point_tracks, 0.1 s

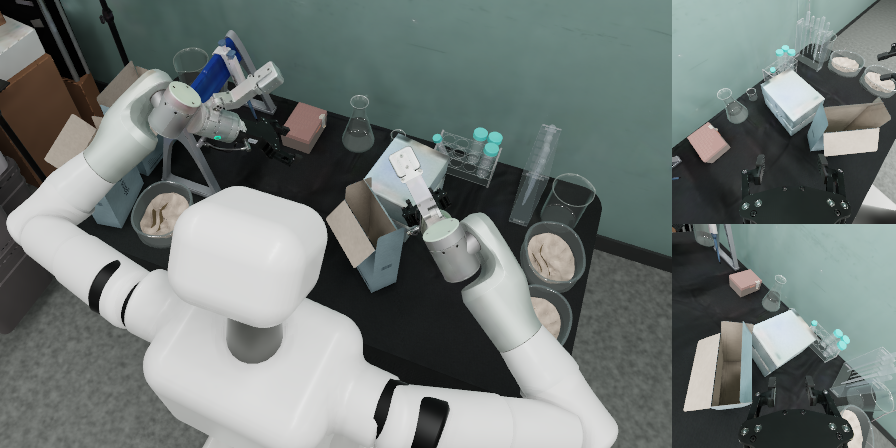R 162 -45 1181, -5 -35 94, 87 -47 -12, 39. L -95 -159 1237, 71 13 69, 36 78 -52, 70. Camera 1255, 0 -55 -83
0: (434.2, 221.8, 1.069)
1: (407.6, 207.6, 1.185)
2: (435.3, 192.8, 1.177)
10: (238.9, 130.0, 1.154)
11: (295.7, 160.5, 1.213)
12: (281.3, 128.2, 1.260)

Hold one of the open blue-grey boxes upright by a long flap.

0: (426.3, 222.1, 1.059)
1: (401.5, 211.0, 1.177)
2: (428.5, 195.1, 1.170)
10: (239.1, 129.7, 1.154)
11: (295.9, 160.2, 1.213)
12: (281.5, 128.0, 1.260)
